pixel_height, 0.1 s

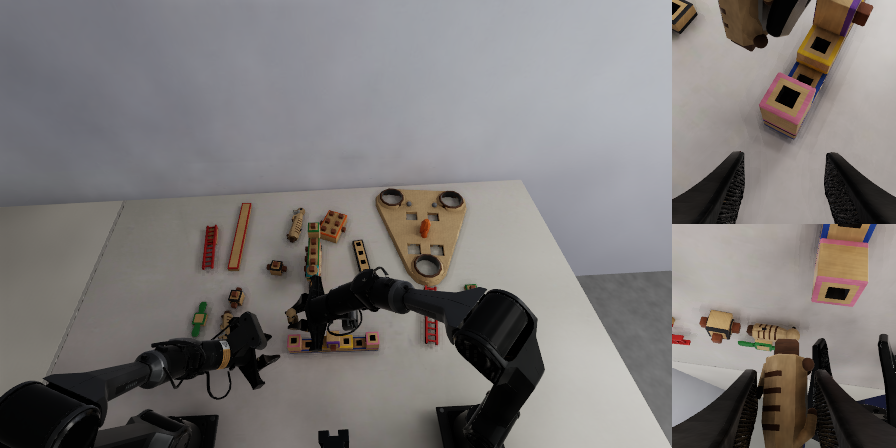R -114 766 323, -73 68 7, 2 13 -99, 32. L -177 814 271, 57 76 32, 47 2 -88, 46. Camera 887, -2 79 62, 100 3 0

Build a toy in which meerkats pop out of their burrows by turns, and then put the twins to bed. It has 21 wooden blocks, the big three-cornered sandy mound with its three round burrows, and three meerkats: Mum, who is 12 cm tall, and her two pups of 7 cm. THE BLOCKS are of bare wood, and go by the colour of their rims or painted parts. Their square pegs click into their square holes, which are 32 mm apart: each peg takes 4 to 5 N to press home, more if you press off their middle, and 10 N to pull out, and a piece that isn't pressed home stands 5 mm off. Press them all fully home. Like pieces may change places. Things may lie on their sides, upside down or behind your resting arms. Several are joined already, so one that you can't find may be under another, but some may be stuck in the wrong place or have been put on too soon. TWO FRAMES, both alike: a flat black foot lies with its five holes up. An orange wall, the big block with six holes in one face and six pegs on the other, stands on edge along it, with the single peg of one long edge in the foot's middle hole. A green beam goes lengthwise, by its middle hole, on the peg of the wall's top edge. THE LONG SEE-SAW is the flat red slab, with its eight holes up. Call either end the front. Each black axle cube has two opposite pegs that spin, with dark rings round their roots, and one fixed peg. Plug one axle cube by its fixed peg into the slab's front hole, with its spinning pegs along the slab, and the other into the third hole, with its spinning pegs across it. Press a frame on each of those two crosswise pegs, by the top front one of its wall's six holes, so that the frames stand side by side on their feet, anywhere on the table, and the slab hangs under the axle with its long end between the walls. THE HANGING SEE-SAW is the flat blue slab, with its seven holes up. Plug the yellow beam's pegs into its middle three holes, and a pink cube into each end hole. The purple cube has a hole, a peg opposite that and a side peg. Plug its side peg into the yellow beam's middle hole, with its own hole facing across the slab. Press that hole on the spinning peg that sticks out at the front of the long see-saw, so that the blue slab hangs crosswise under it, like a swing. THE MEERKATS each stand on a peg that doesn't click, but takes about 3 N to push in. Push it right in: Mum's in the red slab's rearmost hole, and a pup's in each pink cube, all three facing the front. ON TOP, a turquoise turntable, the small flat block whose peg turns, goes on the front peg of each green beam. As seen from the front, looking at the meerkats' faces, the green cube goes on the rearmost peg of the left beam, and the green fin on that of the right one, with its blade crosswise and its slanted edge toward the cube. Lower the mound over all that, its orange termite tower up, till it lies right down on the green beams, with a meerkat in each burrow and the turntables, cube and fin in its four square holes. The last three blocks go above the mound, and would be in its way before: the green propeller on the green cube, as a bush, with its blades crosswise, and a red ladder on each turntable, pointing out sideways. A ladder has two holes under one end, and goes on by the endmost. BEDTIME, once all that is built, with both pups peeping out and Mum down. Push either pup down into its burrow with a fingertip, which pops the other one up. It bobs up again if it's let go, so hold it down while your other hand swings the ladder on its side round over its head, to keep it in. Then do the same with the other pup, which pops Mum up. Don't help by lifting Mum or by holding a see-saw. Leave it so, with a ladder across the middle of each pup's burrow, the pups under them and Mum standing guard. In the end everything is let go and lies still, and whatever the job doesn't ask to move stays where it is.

R295328108490498499468 L270350072499500499499
